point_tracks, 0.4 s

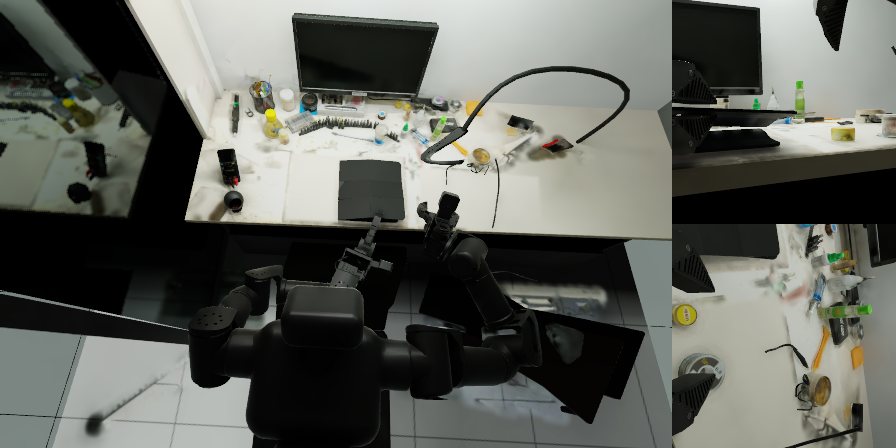R 347 -53 1161, 22 -41 89, 95 30 -10, 77. L 156 -34 1229, 38 -85 36, -5 37 93, 10. Camera 1170, 2 -37 -93
0: (438.8, 222.7, 1.055)
1: (423.4, 204.4, 1.166)
2: (451.1, 212.6, 1.156)
10: (367.5, 243.4, 1.186)
11: (378.3, 216.1, 1.243)
12: (379.7, 212.9, 1.216)

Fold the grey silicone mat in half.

0: (438.9, 222.7, 1.055)
1: (423.3, 204.4, 1.166)
2: (451.3, 212.7, 1.156)
10: (367.0, 256.9, 1.177)
11: (377.8, 228.9, 1.235)
12: (379.3, 225.6, 1.204)
